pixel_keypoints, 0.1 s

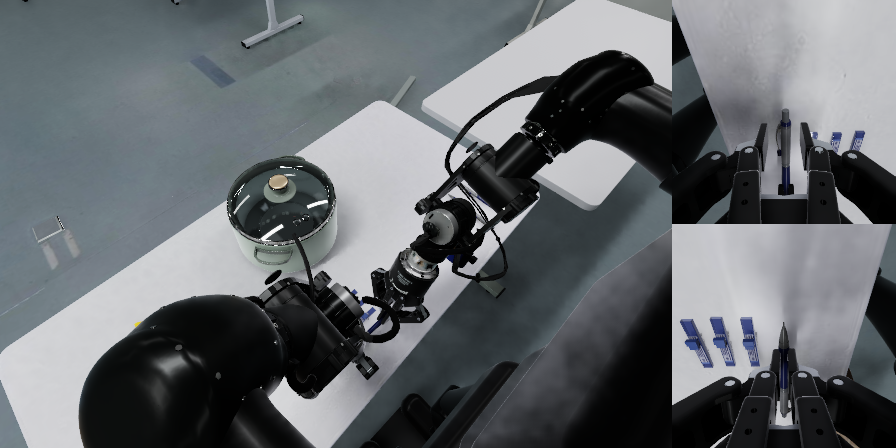R 97 185 690, -27 73 63, 66 62 -43, 8. L 27 235 651, 14 46 88, -65 -62 43, 31. Camera 725, 0 -56 -83

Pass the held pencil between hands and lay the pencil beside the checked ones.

R569583479540635479547645484 L509660497513651503533686500
